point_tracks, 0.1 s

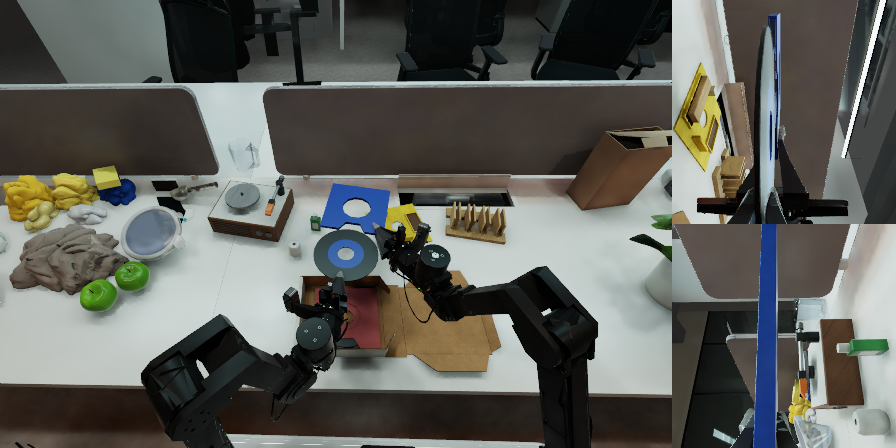R 102 15 863, -56 -62 55, 0 67 75, 8. L 8 121 768, 22 -72 65, -1 -67 -74, 3. Camera 819, -2 -66 -75
0: (409.8, 263.1, 0.796)
1: (377.5, 226.4, 0.852)
2: (376.6, 233.8, 0.873)
10: (327.0, 328.8, 0.690)
11: (339.8, 275.9, 0.760)
12: (339.8, 281.6, 0.777)

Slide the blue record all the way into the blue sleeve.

0: (409.8, 263.0, 0.796)
1: (377.4, 227.5, 0.855)
2: (376.7, 232.8, 0.870)
10: (327.6, 326.4, 0.693)
11: (340.3, 274.3, 0.764)
12: (340.3, 279.3, 0.779)
